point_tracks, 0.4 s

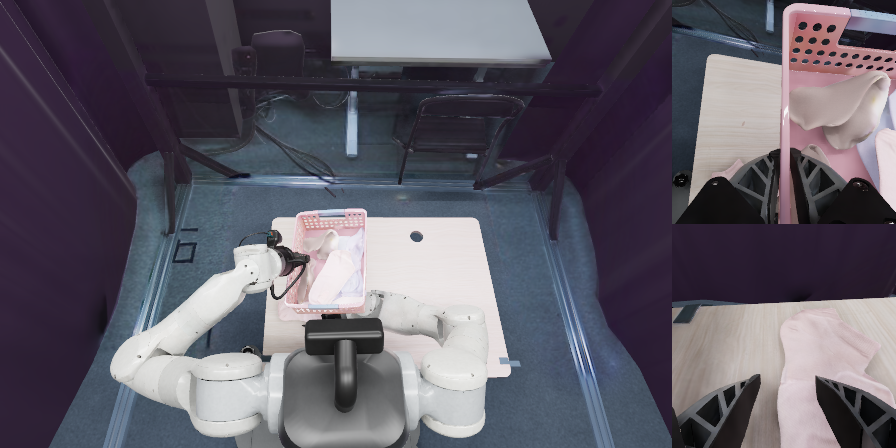R -92 316 1376, -83 25 50, 5 -86 50, 43. L -115 99 1164, 29 -1 96, 95 -12 -29, 6. Camera 1367, 3 -51 -86
0: (338.2, 314.0, 1.316)
1: (307.5, 328.3, 1.361)
2: (309.1, 309.8, 1.392)
10: (276.8, 263.7, 1.049)
11: (299.4, 258.7, 1.160)
12: (291.0, 259.6, 1.168)

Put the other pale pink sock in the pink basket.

0: (339.3, 316.1, 1.321)
1: (309.5, 324.0, 1.378)
2: (310.0, 318.2, 1.388)
10: (276.7, 263.8, 1.049)
11: (298.4, 258.9, 1.161)
12: (291.8, 259.6, 1.167)
